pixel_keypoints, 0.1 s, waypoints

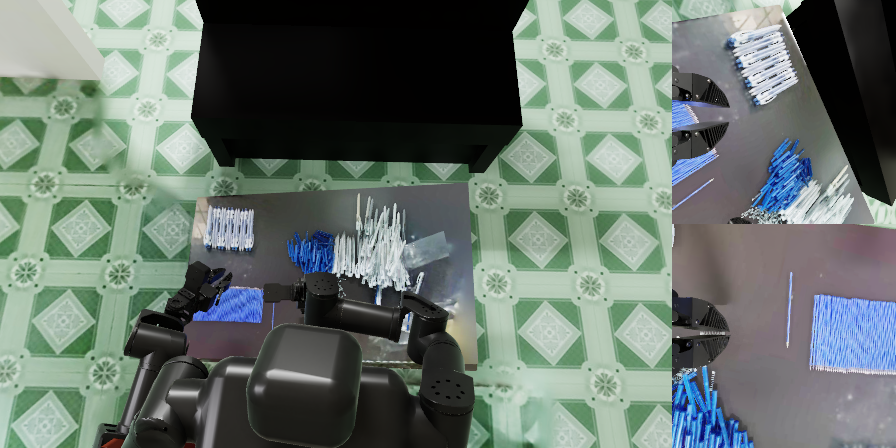R -108 235 1413, -21 31 93, -4 -95 31, 3. L -320 149 1333, 34 -32 88, 86 49 -15, 16. Camera 1467, 1 -30 -95

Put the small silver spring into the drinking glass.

R473608494467620495467614493 L365605501396583500384571501
